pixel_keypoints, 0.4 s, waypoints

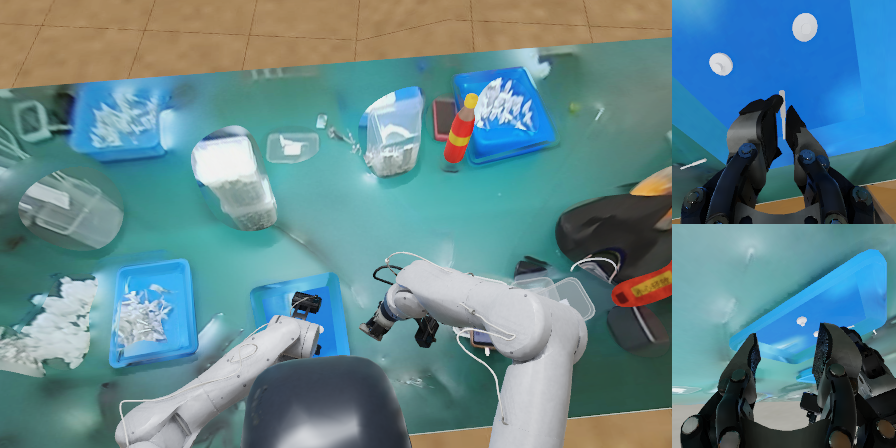R 91 245 1245, -31 46 83, -45 70 -55, 49. L -77 313 1288, 5 32 95, 97 22 -12, 2. Camera 1335, -1 -46 -89

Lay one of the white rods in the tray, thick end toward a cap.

R557626500544630502531669498 L475677508482684508476683507
